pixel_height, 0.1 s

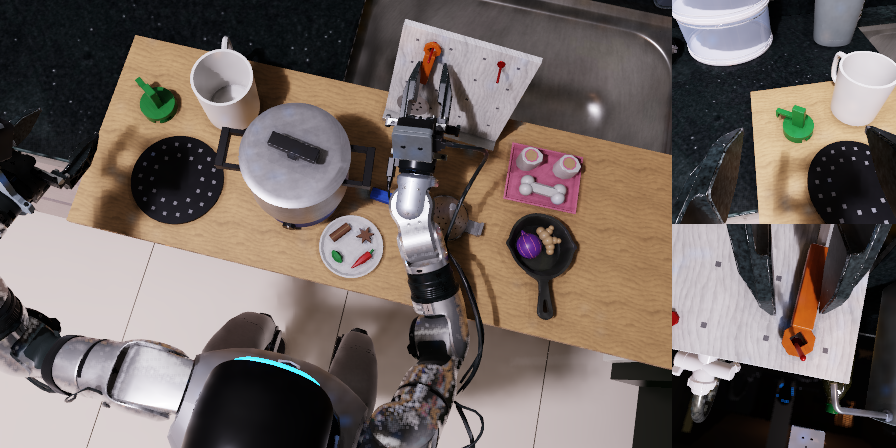R 124 684 380, 14 -33 93, -95 23 22, 29. L -332 654 287, 39 27 88, 92 -2 -40, 78. Camera 848, 0 97 25, 100 0 0

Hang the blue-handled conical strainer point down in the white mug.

R429090156500500500501 L063128195
